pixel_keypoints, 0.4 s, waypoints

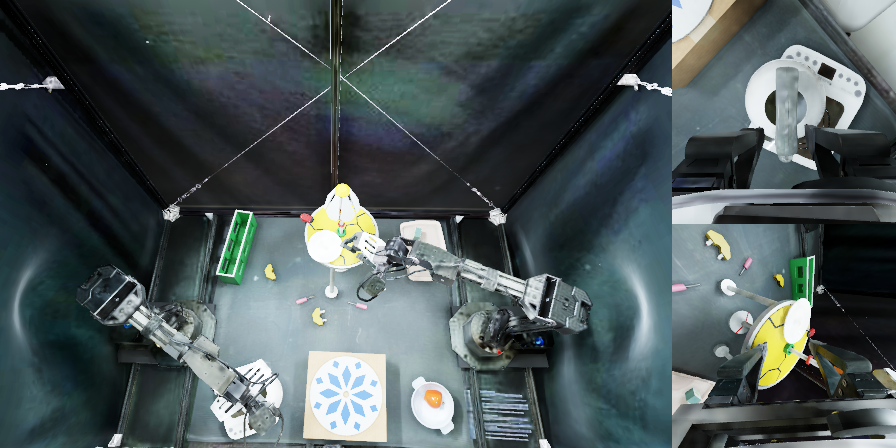R 43 72 1046, -68 6 73, -65 -52 -56, 62. L -216 424 969, 7 51 86, -71 63 -32, 33. Camera 1250, 1 -43 -90

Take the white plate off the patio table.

R548536497522546494505526497 L400746490404768491423741493
